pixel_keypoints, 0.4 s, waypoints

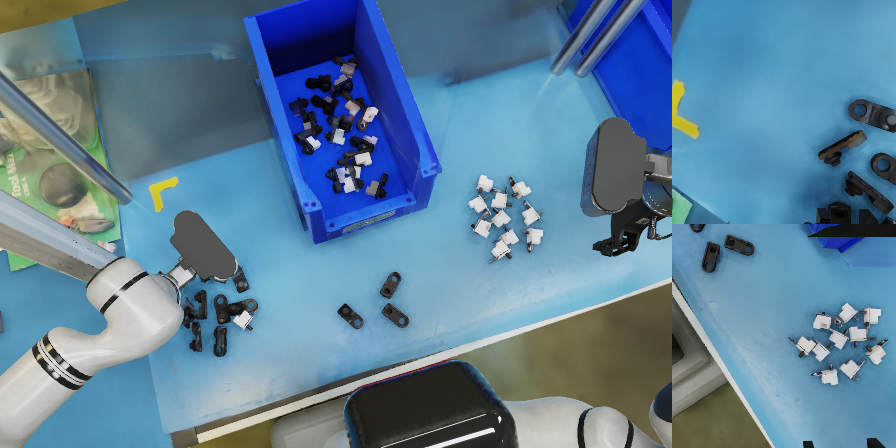R 357 4 743, 0 27 96, 23 -94 27, 47. L -240 117 866, -12 14 98, 65 76 -2, 29. Camera 908, 0 -27 -96

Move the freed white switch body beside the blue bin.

R818461500766537501771471499 L355606418384636427367583435
